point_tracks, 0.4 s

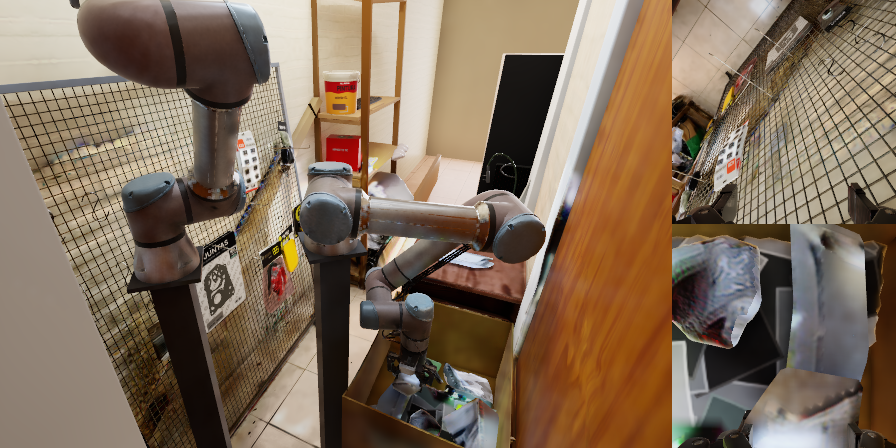R 220 485 1076, 0 89 47, -91 -19 36, 66. L -460 -440 1045, -14 55 83, -96 13 -25, 87. Camera 720, 0 -89 -46
0: (412.5, 355.7, 1.020)
1: (422.9, 389.0, 1.060)
2: (394.8, 378.9, 1.091)
10: (169.8, 34.4, 0.946)
11: (160.1, 75.0, 1.032)
12: (199.0, 74.1, 1.058)

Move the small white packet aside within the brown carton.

0: (414.8, 354.4, 1.014)
1: (418.5, 385.6, 1.061)
2: (403.3, 380.2, 1.078)
10: (169.7, 34.4, 0.946)
11: (160.0, 75.0, 1.032)
12: (199.1, 74.1, 1.059)
